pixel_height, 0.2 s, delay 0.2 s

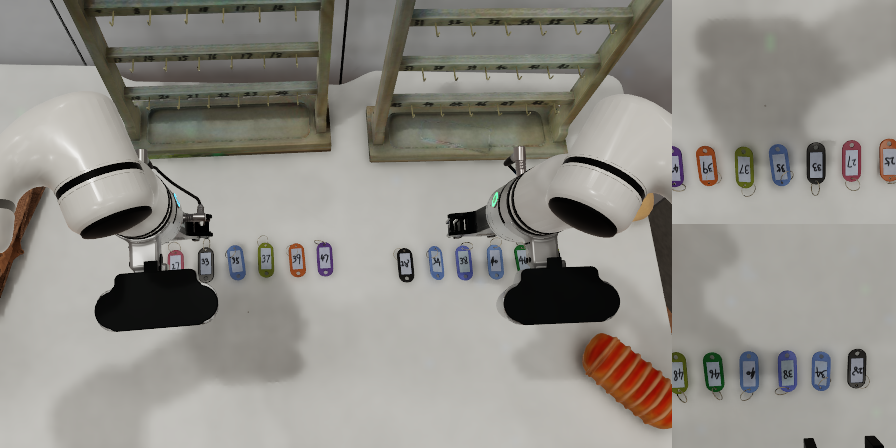R 194 698 265, -1 97 24, -100 0 -5, 36. L -150 702 255, -2 97 24, -100 0 -8, 31. Camera 866, 4 93 36, 100 -4 0

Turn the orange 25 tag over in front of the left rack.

R475230168500500500501 L179232165501500500499
